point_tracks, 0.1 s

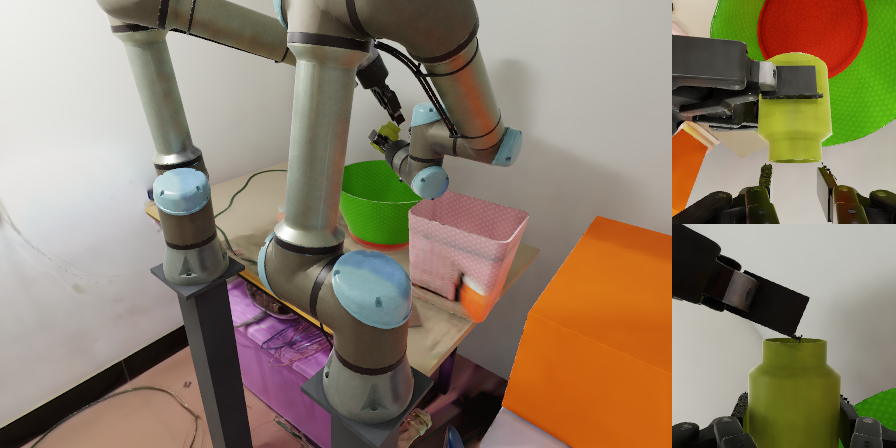R 131 -232 1138, -23 -47 85, 80 41 44, 61. L 165 -289 1109, 53 68 51, -23 -46 86, 36. Camera 670, 0 -88 -48
0: (398.9, 154.4, 1.035)
1: (372.3, 133.2, 1.120)
2: (394.0, 147.6, 1.155)
10: (375.6, 79.2, 1.048)
11: (393.2, 114.9, 1.133)
12: (400.6, 119.9, 1.085)

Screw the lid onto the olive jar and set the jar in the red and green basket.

0: (398.9, 154.5, 1.035)
1: (377.8, 136.9, 1.129)
2: (388.7, 144.2, 1.147)
10: (375.6, 79.4, 1.048)
11: (393.4, 114.8, 1.133)
12: (400.9, 119.8, 1.085)
